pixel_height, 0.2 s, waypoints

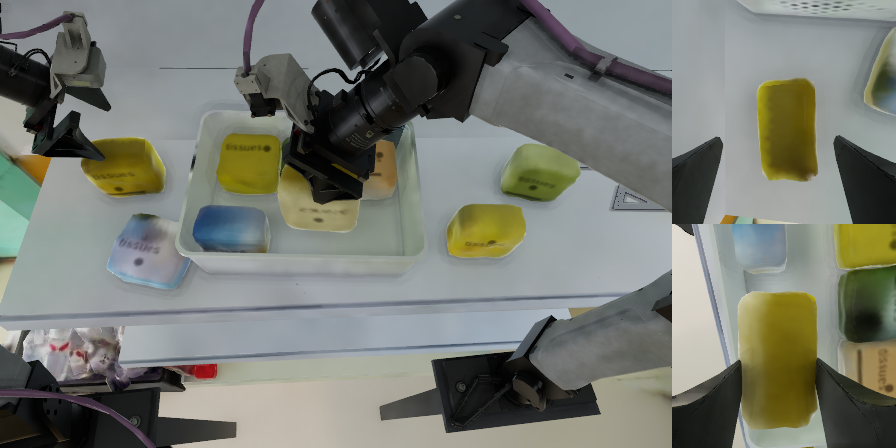R 2 412 282, -59 81 6, 10 0 100, 52. L -328 467 398, 63 76 16, 10 12 -99, 86. Camera 618, 5 88 47, 100 -5 0

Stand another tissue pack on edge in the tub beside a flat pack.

R310177220501491507488 L101129150500500501501
